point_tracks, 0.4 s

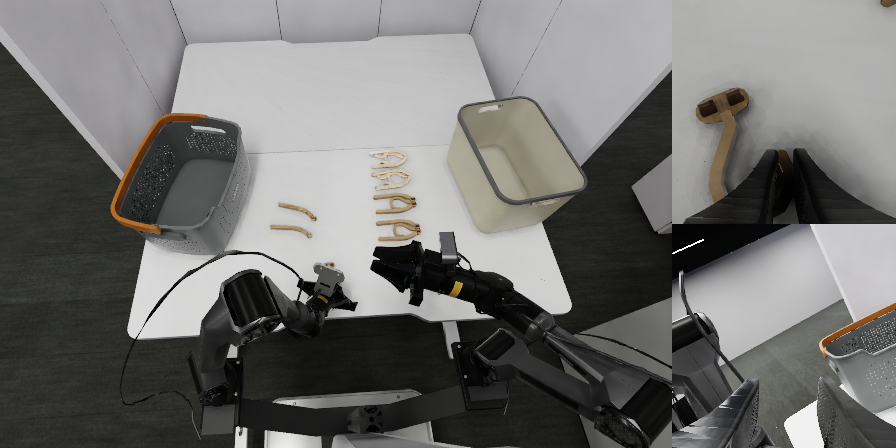R 81 66 692, -96 -28 2, 17 -54 83, 34. L -3 165 1025, 28 -22 93, 91 36 -19, 10. Camera 993, 0 -48 -88
0: (441.4, 277.4, 0.690)
1: (378.3, 268.4, 0.670)
2: (380.5, 250.6, 0.714)
10: (321.1, 302.1, 0.913)
11: (340.0, 286.0, 1.022)
12: (330.1, 281.7, 1.027)

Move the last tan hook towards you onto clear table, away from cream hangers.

0: (441.5, 277.4, 0.690)
1: (378.4, 268.2, 0.670)
2: (380.5, 250.7, 0.714)
10: (321.1, 302.1, 0.913)
11: (343.0, 287.3, 1.020)
12: (327.2, 280.4, 1.029)
